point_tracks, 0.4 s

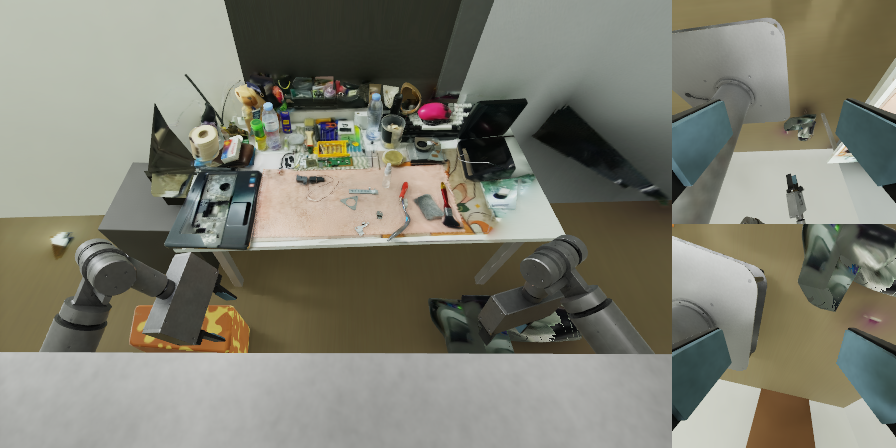R 376 241 723, -1 70 71, 95 -21 22, 82. L -245 200 688, 40 54 74, 9 -83 55, 82. Base. Camera 875, 1 -56 -83
0: (525.1, 302.8, 0.637)
1: (483.0, 337.2, 0.712)
2: (521.0, 324.6, 0.734)
10: (179.7, 296.2, 0.599)
11: (228.8, 294.4, 0.716)
12: (215.2, 341.4, 0.660)
base: (0.000, 0.000, 0.000)

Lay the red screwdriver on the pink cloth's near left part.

0: (524.9, 302.8, 0.638)
1: (482.9, 337.3, 0.712)
2: (521.0, 324.6, 0.734)
10: (179.7, 296.3, 0.599)
11: (228.9, 294.5, 0.716)
12: (215.2, 341.5, 0.660)
base: (0.020, -0.001, 0.013)
